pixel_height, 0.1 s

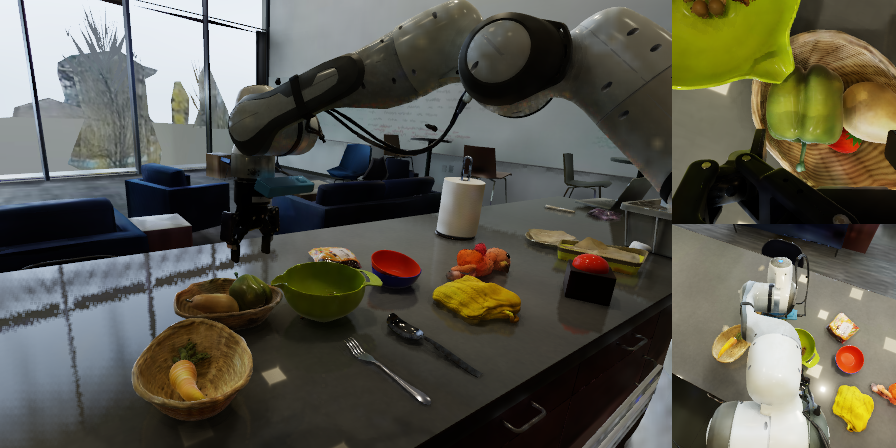R -164 306 787, -1 100 -7, -55 -7 -84, 86. Camera 446, 1 27 96, 100 -5 0

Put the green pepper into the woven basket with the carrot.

R252255140501494503501
